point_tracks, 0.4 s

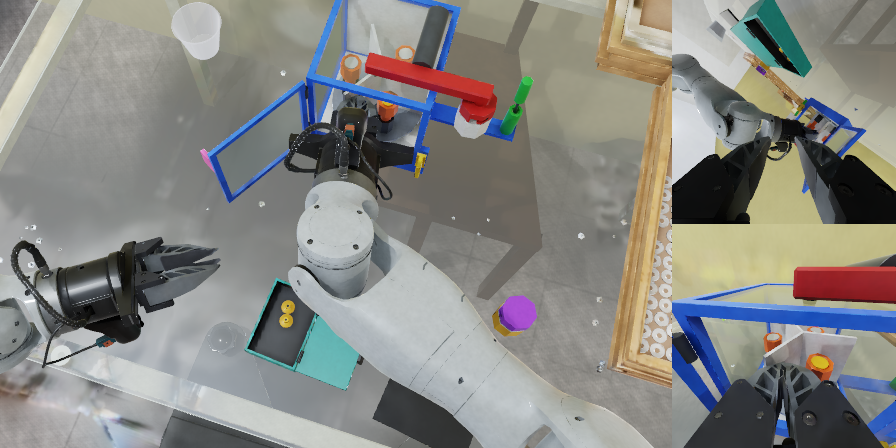R 28 -154 839, 12 -76 64, 99 13 -4, 0. L -151 39 757, 95 -28 13, -26 -49 83, 29. Camera 834, 0 -34 -94
0: (347.1, 171.2, 0.763)
1: (349.7, 104.7, 0.840)
2: (365.0, 106.6, 0.839)
10: (104.6, 287.1, 0.741)
11: (205.2, 246.8, 0.777)
12: (208.9, 269.0, 0.736)

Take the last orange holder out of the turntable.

0: (335.3, 173.6, 0.760)
1: (338.6, 106.7, 0.837)
2: (354.0, 108.5, 0.836)
10: (104.5, 287.1, 0.741)
11: (205.0, 246.5, 0.778)
12: (208.8, 269.4, 0.736)
